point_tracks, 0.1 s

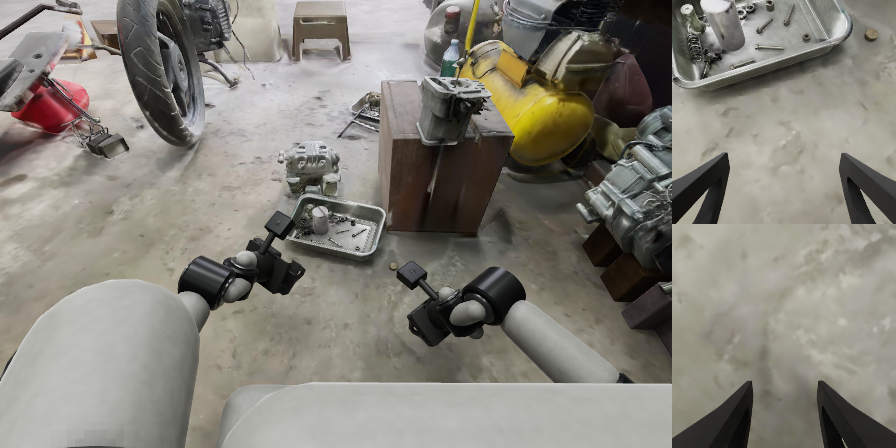R 172 203 677, -21 44 88, 80 -45 41, 40. L -102 86 713, 43 6 90, 80 44 -41, 70. Base. Camera 723, -1 -68 -73
0: (450.6, 311.3, 0.572)
1: (410.3, 331.9, 0.664)
2: (430.4, 315.3, 0.689)
10: (251.6, 267.2, 0.605)
11: (304.5, 274.5, 0.694)
12: (273.4, 253.9, 0.731)
base: (0.000, 0.000, 0.000)

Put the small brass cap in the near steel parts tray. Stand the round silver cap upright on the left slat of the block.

0: (450.6, 311.3, 0.572)
1: (410.2, 332.0, 0.664)
2: (430.6, 315.2, 0.689)
10: (251.5, 267.2, 0.605)
11: (304.6, 274.6, 0.694)
12: (273.1, 253.7, 0.731)
base: (0.010, 0.000, 0.000)
